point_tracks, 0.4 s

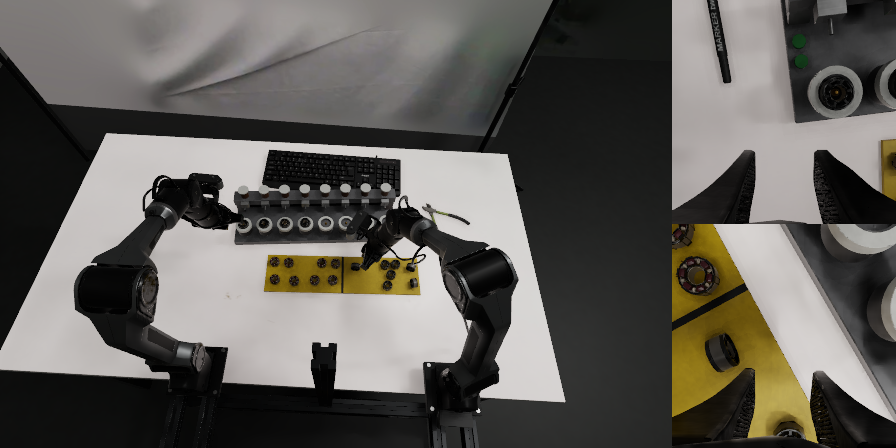R 92 73 1025, -26 36 90, 52 -74 44, 33. L -307 -1 971, 1 27 96, 99 9 -4, 33. Camera 983, 2 -50 -86
0: (385.8, 236.2, 0.917)
1: (364.7, 258.0, 1.013)
2: (374.0, 243.1, 1.036)
10: (201.6, 209.5, 0.855)
11: (228.2, 224.7, 0.970)
12: (208.0, 222.8, 0.971)

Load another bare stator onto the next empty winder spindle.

0: (398.1, 242.5, 0.924)
1: (375.5, 263.4, 1.020)
2: (383.5, 248.3, 1.043)
10: (201.6, 209.5, 0.855)
11: (228.1, 224.7, 0.970)
12: (208.1, 222.8, 0.972)
